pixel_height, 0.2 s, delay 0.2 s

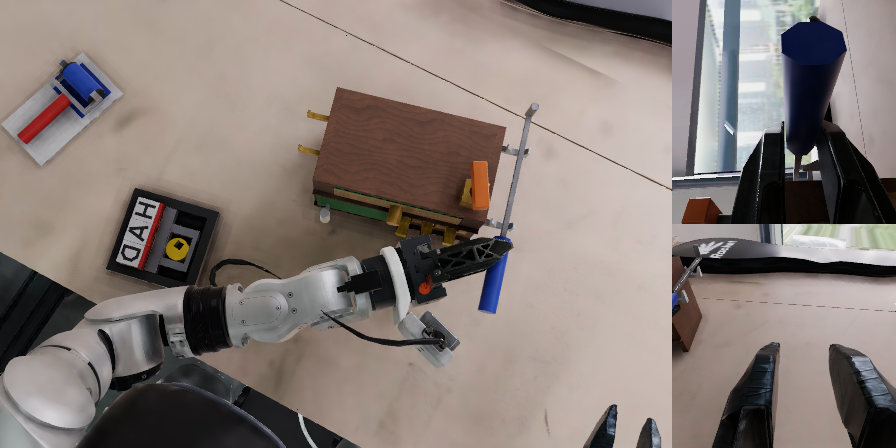R 251 691 -42, 33 21 92, 94 0 -34, 30. L 152 726 117, 96 2 26, -2 100 -1, 16. Camera 832, 0 98 19, 100 0 0

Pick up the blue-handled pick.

R628427141500500500499 L508246151507503497484
